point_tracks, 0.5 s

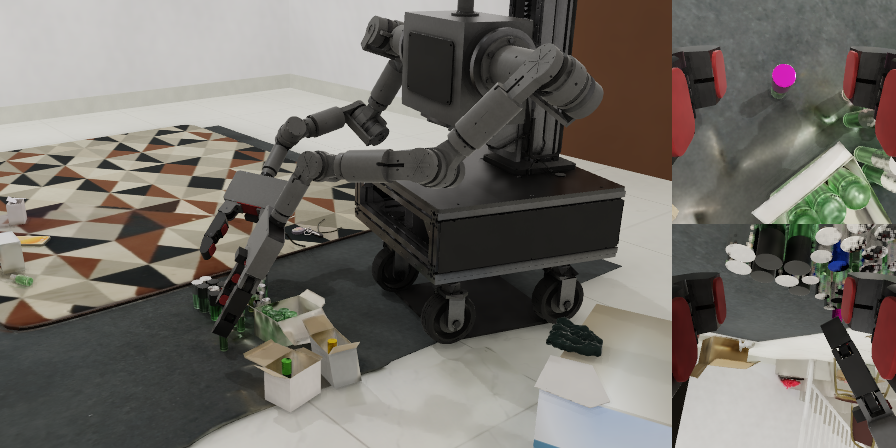R -307 94 2112, -33 79 -51, 94 21 -27, 106. L -279 226 1859, -49 80 34, -3 -41 91, 106. Camera 947, 0 -94 -34
0: (243.3, 223.5, 2.174)
1: (206.5, 252.4, 2.129)
2: (246.9, 262.5, 2.095)
10: (244.7, 277.7, 1.818)
11: (225.6, 302.7, 1.916)
12: (220.0, 329.2, 1.801)

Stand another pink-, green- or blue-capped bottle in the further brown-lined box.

0: (242.0, 222.5, 2.176)
1: (205.2, 251.4, 2.132)
2: (245.5, 261.4, 2.097)
10: (245.3, 287.8, 1.829)
11: (226.5, 312.2, 1.928)
12: (221.0, 339.1, 1.813)
